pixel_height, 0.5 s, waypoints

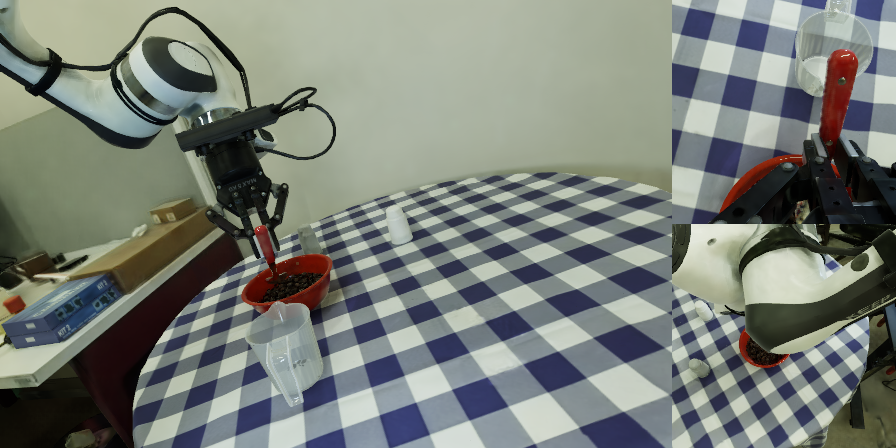R -166 186 555, 13 85 -50, -95 -4 -30, 14. Camera 326, -10 31 95, 95 31 0

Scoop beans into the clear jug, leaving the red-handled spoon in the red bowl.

R265243154496503494486
